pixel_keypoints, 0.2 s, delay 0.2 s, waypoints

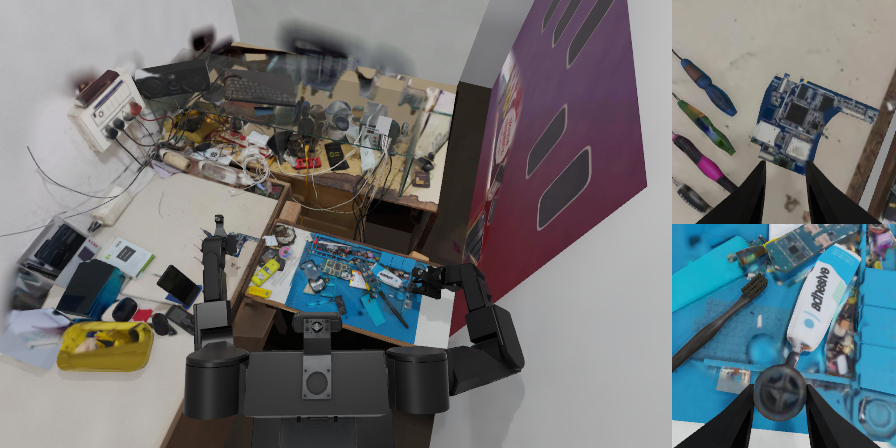R 282 224 1313, -60 31 74, 17 -85 49, 35. L -404 75 1368, -6 2 100, 100 -7 6, 28. Camera 1314, 2 -49 -87

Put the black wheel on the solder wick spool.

R571569505544585508546570502 L384532500400529500384531500
